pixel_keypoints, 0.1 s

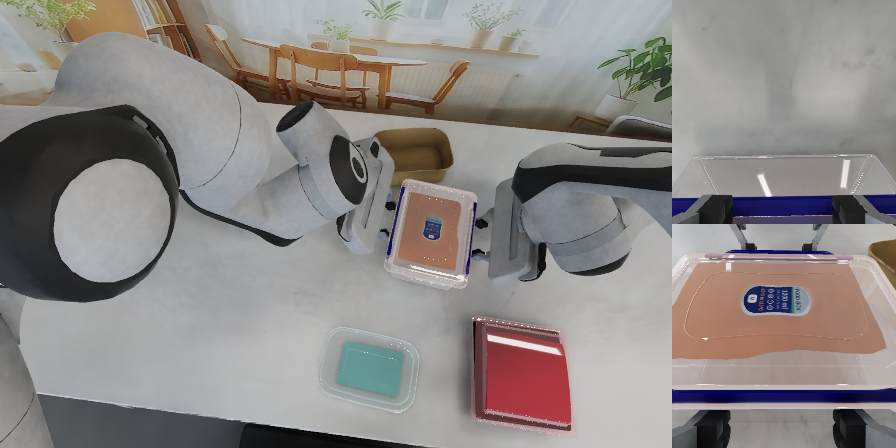R 266 27 793, -58 26 77, 25 -84 47, 55. L 96 -10 812, 56 53 64, 26 -84 47, 53. Camera 768, 1 -49 -87

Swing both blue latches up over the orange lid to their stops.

R699497493636550494641498495 L523437494559470496551521491
